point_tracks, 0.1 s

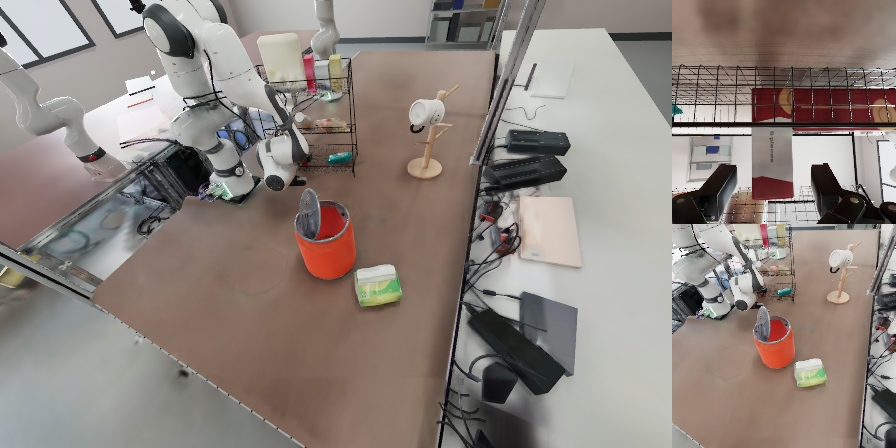R -175 -338 1165, 11 -54 83, -99 1 14, 64. Camera 748, -11 -65 -76
0: (292.5, 160.9, 1.065)
1: (307.6, 152.1, 1.159)
2: (290.4, 153.1, 1.171)

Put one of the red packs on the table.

0: (294.6, 161.2, 1.082)
1: (308.8, 152.8, 1.178)
2: (291.9, 153.9, 1.188)
